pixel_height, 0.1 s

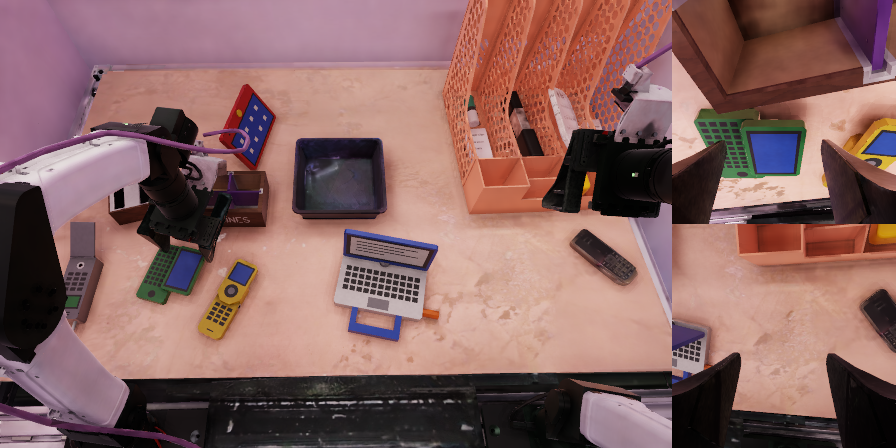R 335 493 309, -11 80 60, 99 13 1, 68. L -255 662 314, 0 100 4, 97 1 -24, 77. Camera 701, 0 88 48, 100 0 0

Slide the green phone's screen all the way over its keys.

R576199208500500500499 L189254027495501500501
